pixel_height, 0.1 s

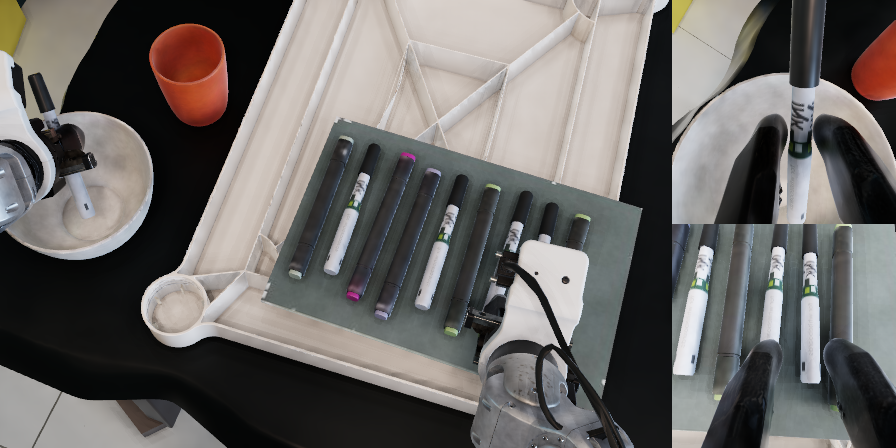R 153 645 225, 21 72 67, 96 0 -30, 22. L -248 640 385, 4 72 69, 96 -21 17, 13. Camera 733, 0 90 43, 100 0 0

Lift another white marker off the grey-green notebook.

R524313088500501500500 L056139095501499501487
